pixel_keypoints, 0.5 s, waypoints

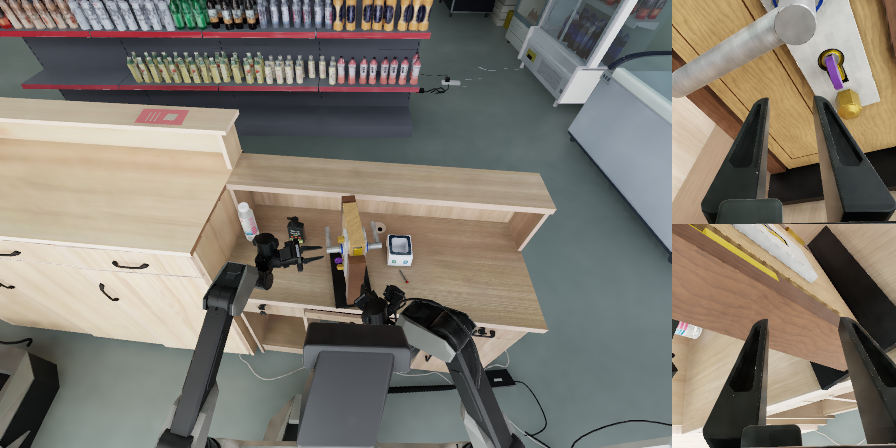R 98 200 919, -5 -49 87, 73 58 37, 39. L -54 93 993, 98 -15 16, 18 96 -22, 24. Camera 1013, 0 -65 -76

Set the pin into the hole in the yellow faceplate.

R562633570545591570557598561 L445547489484546502480523487
